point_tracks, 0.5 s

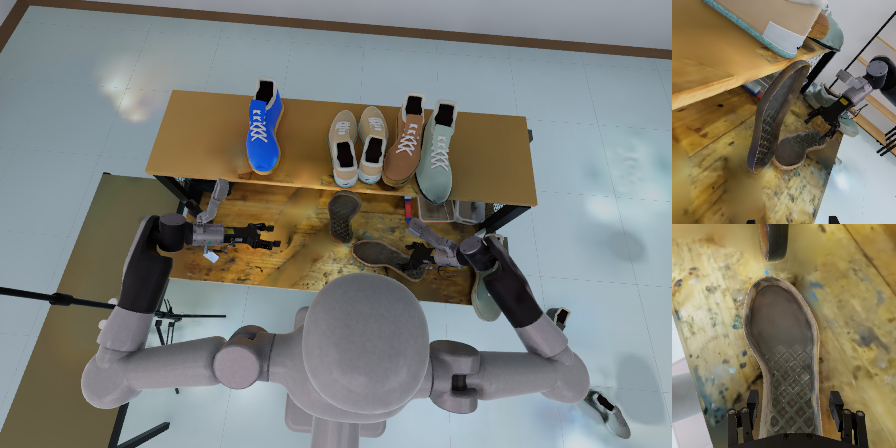R 225 105 1026, -56 10 82, 51 -74 44, 68. L -183 34 901, 88 4 48, 38 54 -75, 69. Camera 1067, 2 -34 -94
0: (435.4, 255.8, 0.927)
1: (399.4, 267.2, 1.007)
2: (410.6, 245.8, 1.045)
10: (228.6, 234.9, 0.844)
11: (275.9, 245.1, 0.867)
12: (268.8, 227.4, 0.934)

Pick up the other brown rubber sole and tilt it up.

0: (428.6, 255.0, 0.928)
1: (396.6, 268.7, 1.015)
2: (407.9, 246.6, 1.050)
